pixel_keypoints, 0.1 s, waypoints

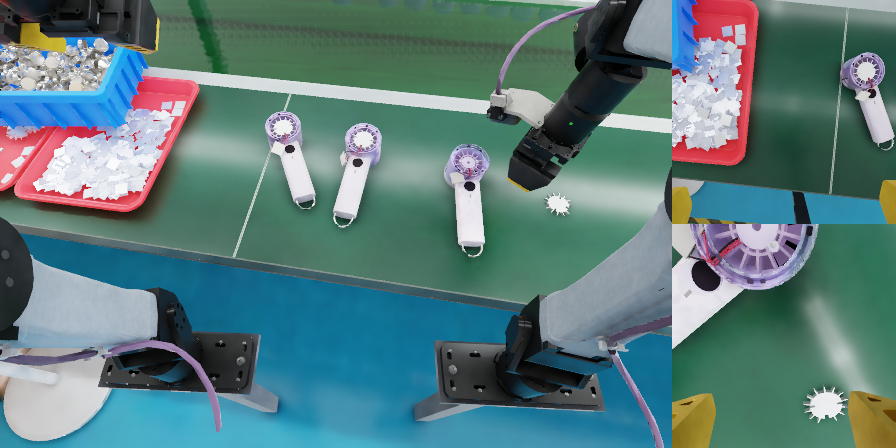R 298 -90 571, -6 44 90, 64 -67 37, 65. L -258 -201 408, 3 6 100, 100 3 -3, 90. Camera 549, -2 -51 -86

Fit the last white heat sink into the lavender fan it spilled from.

R774336516714449507733393513 L164118501317228500216226501
